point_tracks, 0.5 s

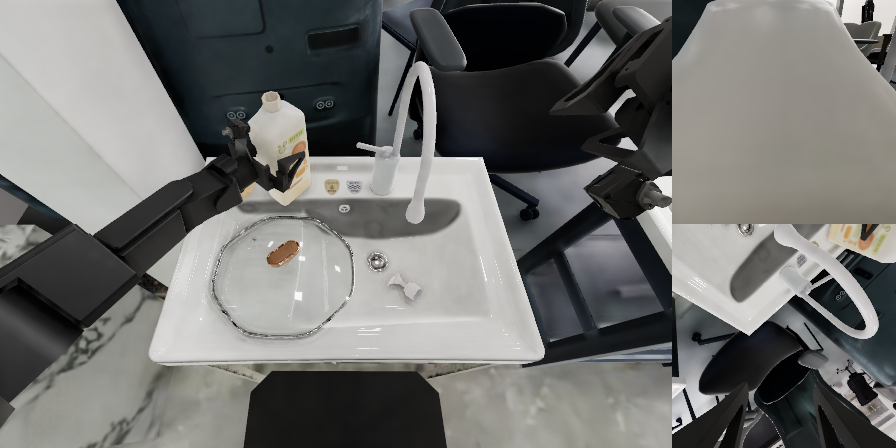R 241 -98 294, -15 -10 98, -75 -64 -17, 49. L -109 -163 609, 65 -61 44, 76 57 -33, 100. Base. Camera 568, 0 -51 -86
0: (774.5, 76.6, 0.176)
1: (601.3, 148.3, 0.300)
2: (558.7, 99.0, 0.288)
10: (235.5, 176.2, 0.556)
11: (303.8, 158.8, 0.589)
12: (262.8, 130.6, 0.628)
base: (0.000, 0.000, 0.000)

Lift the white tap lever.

0: (774.5, 76.6, 0.176)
1: (601.7, 148.7, 0.300)
2: (558.4, 98.7, 0.288)
10: (203.7, 209.2, 0.521)
11: (277.0, 187.3, 0.564)
12: (233.0, 158.1, 0.599)
base: (0.000, 0.000, -0.005)
